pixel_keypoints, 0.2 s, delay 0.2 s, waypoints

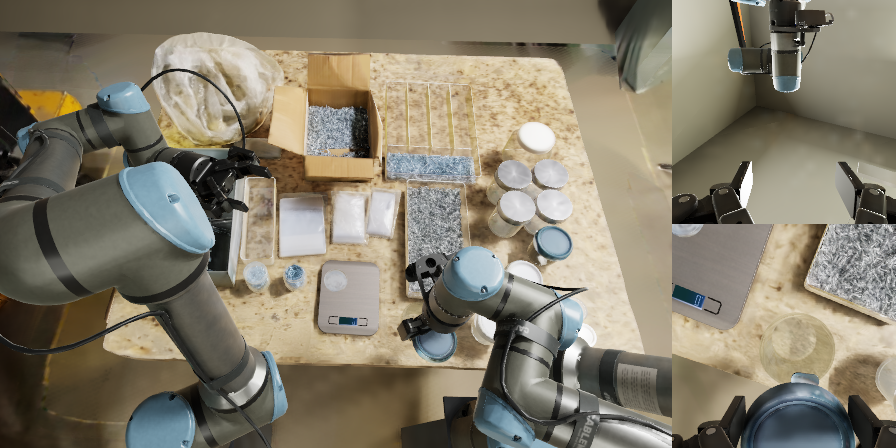R 189 211 876, -1 45 89, 95 -28 16, 82. L -135 -58 727, 85 24 -48, 45 -79 41, 70. Camera 1003, 1 -45 -89

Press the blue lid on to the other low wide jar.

R604629505578660508605646500 L370429501433421500407478503
